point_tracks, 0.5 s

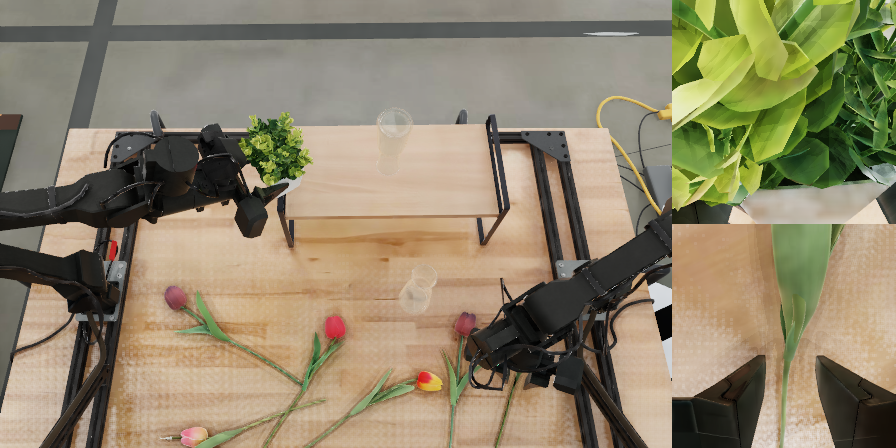R 321 281 964, 10 73 68, 90 22 -38, 27. L -103 -85 871, 81 -26 52, 48 80 -36, 63. Camera 1014, 0 -42 -91
0: (525.3, 343.2, 0.883)
1: (503.0, 377.7, 0.973)
2: (530.0, 386.5, 0.955)
10: (202.0, 187.6, 0.809)
11: (283.9, 191.2, 0.857)
12: (261.1, 151.8, 0.886)

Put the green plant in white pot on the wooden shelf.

0: (525.3, 343.0, 0.883)
1: (503.2, 377.6, 0.973)
2: (529.8, 386.3, 0.956)
10: (244.9, 150.9, 0.875)
11: (315.7, 157.1, 0.922)
12: (308.3, 136.8, 0.938)
